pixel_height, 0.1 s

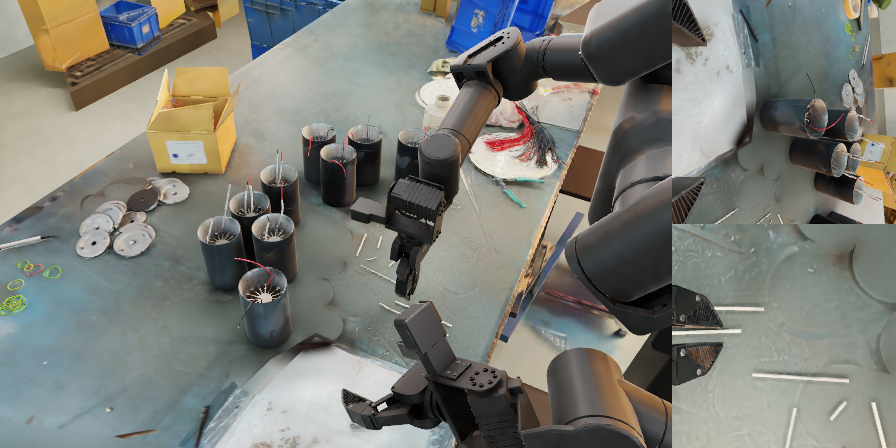R 147 839 712, 1 100 -2, 52 1 85, 14. L 44 671 419, -53 60 60, 74 -3 67, 108. Camera 881, 0 68 74, 100 0 0

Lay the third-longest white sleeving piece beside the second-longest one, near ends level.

R392271049502504501502
